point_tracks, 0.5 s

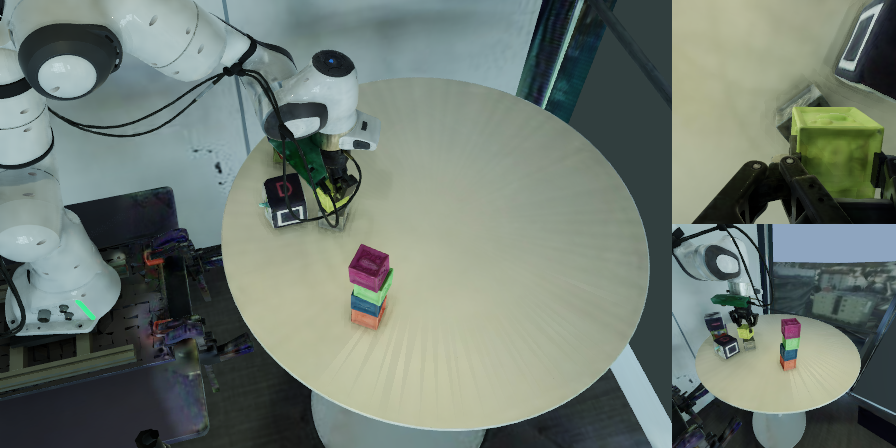R -11 -72 1412, -2 57 82, -59 -67 45, 49. Camera 1216, 0 -58 -81
0: (331.5, 151.2, 1.313)
1: (340.7, 200.1, 1.397)
2: (321.2, 178.3, 1.428)

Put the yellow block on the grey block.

0: (335.5, 149.7, 1.316)
1: (339.1, 192.9, 1.407)
2: (331.0, 183.9, 1.420)
